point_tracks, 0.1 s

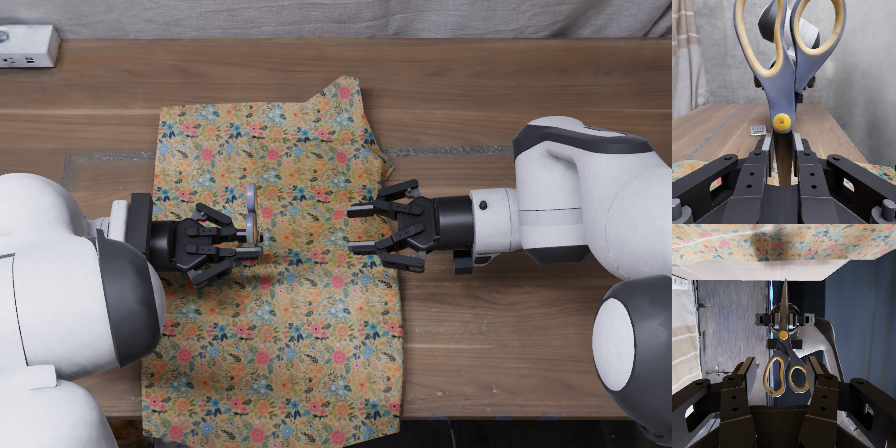R 33 7 1051, -99 6 9, 2 89 -45, 45. L -125 30 1082, 100 -2 5, 4 89 -45, 16. Camera 1146, 0 -46 -89
0: (445.9, 223.6, 1.040)
1: (358.8, 208.4, 1.065)
2: (360.3, 250.1, 1.036)
10: (165.4, 246.5, 1.076)
11: (249.3, 256.1, 1.074)
12: (249.7, 233.4, 1.090)

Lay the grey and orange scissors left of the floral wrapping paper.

0: (475.2, 211.2, 1.025)
1: (387.8, 205.4, 1.068)
2: (391.4, 247.2, 1.040)
10: (131.8, 237.6, 1.055)
11: (217.7, 249.2, 1.075)
12: (218.3, 236.8, 1.085)
